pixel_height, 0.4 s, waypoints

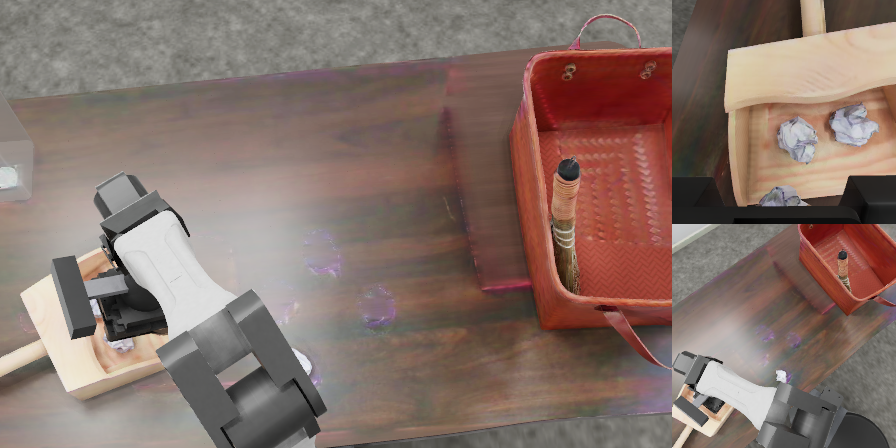R -222 999 293, -36 91 -22, -40 6 91, 32. Camera 1050, 0 92 39, 100 0 0

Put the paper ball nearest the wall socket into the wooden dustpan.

R149318042504501507497
